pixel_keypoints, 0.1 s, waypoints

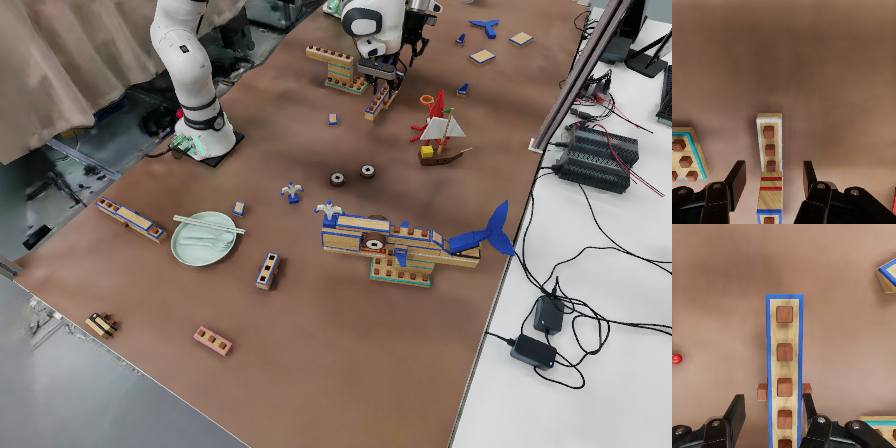R 164 -460 1294, 4 51 86, -90 -35 25, 52. L 257 -611 1392, -16 82 55, 90 35 -27, 52. Camera 901, -1 -57 -82

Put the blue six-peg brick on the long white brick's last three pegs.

R543261483552313480530304484 L577193493578251496558242496
